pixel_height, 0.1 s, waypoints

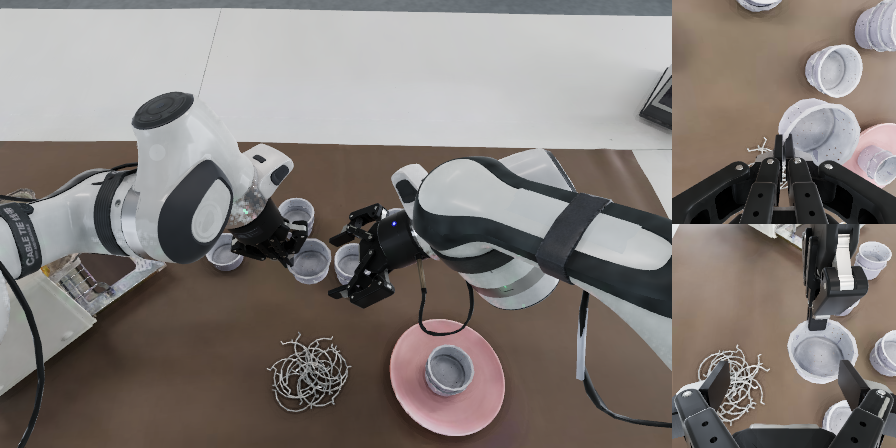R 3 590 319, -74 68 1, 2 0 100, 88. L -72 634 360, 30 95 2, 95 -31 4, 5. Camera 792, 1 83 56, 100 -2 0

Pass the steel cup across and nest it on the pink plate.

R328264197499501497500 L285270166500498498495
